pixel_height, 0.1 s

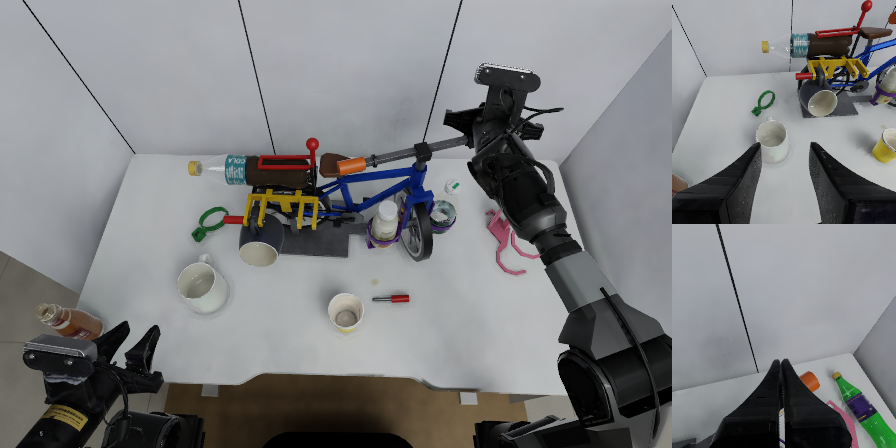R 253 475 488, 24 43 87, 97 -2 -26, 0. L -295 558 134, 13 49 86, 99 -1 -14, 40. Camera 850, -1 87 49, 100 1 0

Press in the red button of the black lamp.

R486109377502499501500 L137334292500500500499
